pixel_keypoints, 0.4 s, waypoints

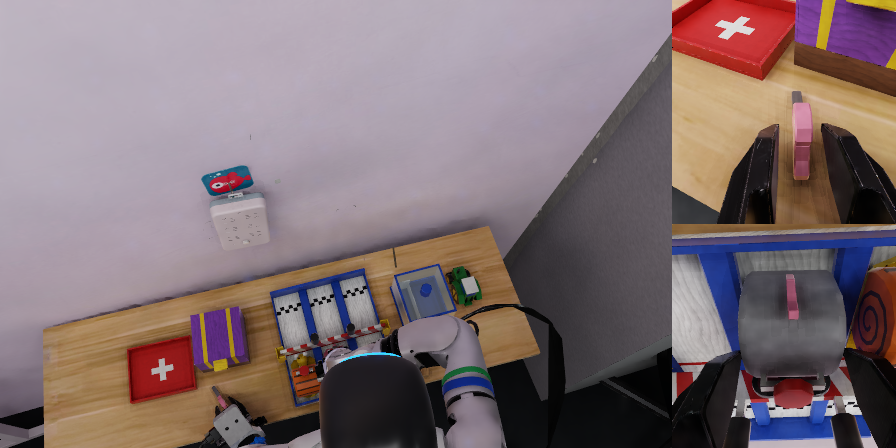R 5 272 1101, -5 20 98, -97 22 -9, 61. L -216 354 1095, -56 -45 70, 78 -56 26, 25. Camera 1159, -1 -44 -90

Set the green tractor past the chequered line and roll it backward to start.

R506714500525700500482716500 L417836500400757500379782499
